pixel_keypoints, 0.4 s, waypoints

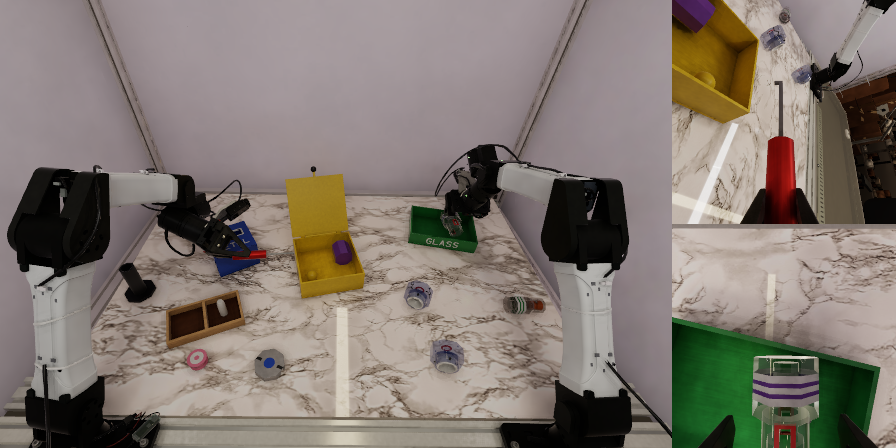R 359 -34 933, -6 33 94, 100 1 6, 64. L -200 64 694, 90 43 2, 16 -28 -95, 18. Camera 643, 2 -76 -65

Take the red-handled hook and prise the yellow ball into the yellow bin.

R646445416605477424647480422 L361508500410542512411545488
